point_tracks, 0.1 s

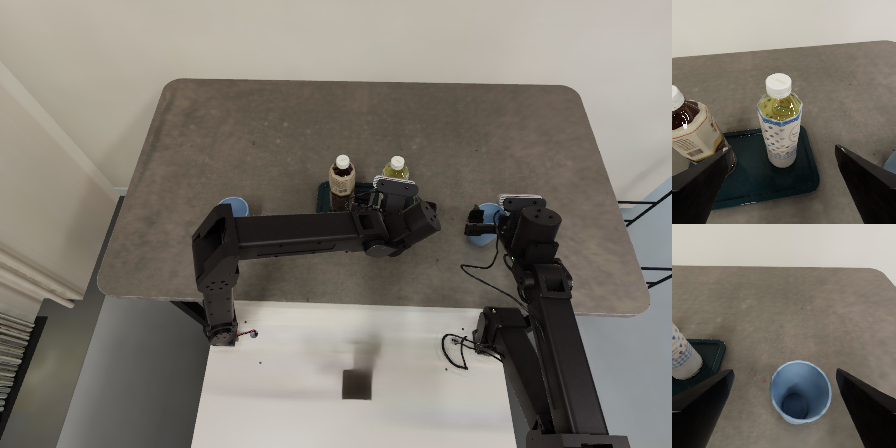R 353 -32 845, 4 -52 85, 100 3 -3, 87. L 129 -61 845, 17 -51 84, 98 17 -10, 89. Camera 927, -2 -47 -88
0: (516.8, 239.8, 0.743)
1: (472.4, 208.5, 0.847)
2: (521.9, 209.8, 0.844)
10: (391.9, 224.4, 0.744)
11: (419.6, 200.4, 0.840)
12: (370.3, 192.2, 0.850)

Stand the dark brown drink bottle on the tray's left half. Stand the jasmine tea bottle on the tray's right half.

done
